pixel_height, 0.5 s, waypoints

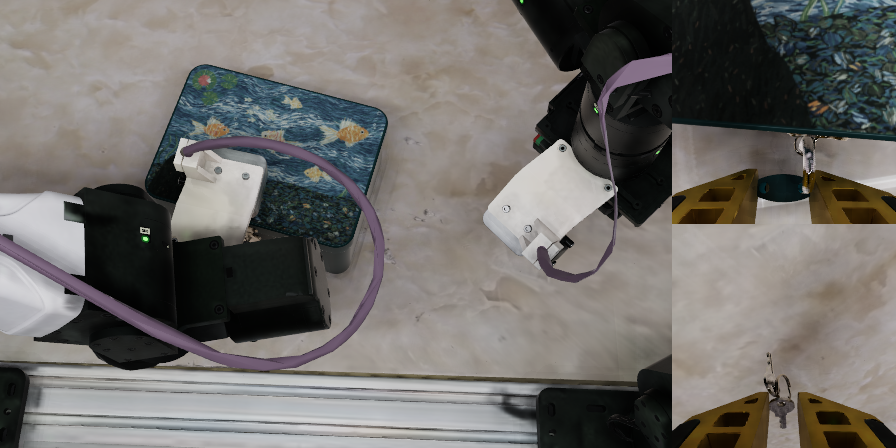R 203 606 278, 16 98 13, -68 2 74, 12. L -92 663 227, 8 88 47, 98 3 -21, 23. Camera 709, 0 93 37, 100 0 0

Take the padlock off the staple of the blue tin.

R599176103501501500488 L220253061505500498477
